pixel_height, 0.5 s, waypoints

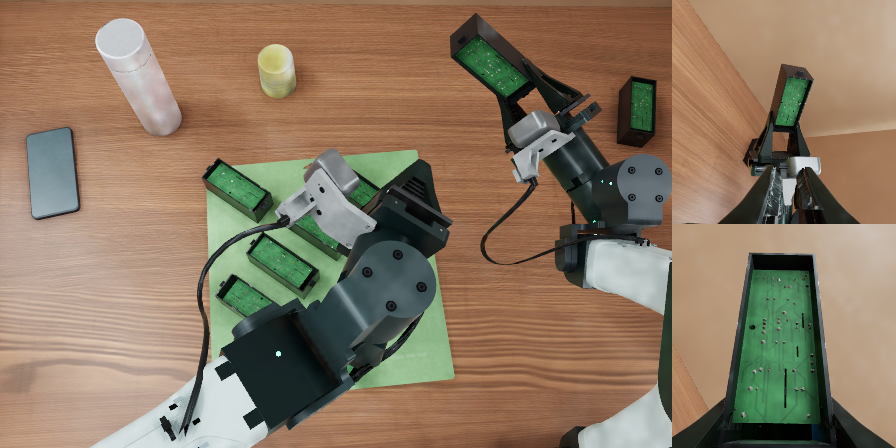R 216 606 407, -57 -22 79, 61 -76 23, 40. L 80 526 244, 36 23 90, 38 -92 8, 5. Camera 863, 0 94 35, 100 -1 0

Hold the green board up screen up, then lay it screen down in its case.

R480052332538472477489 L429131345521485496499
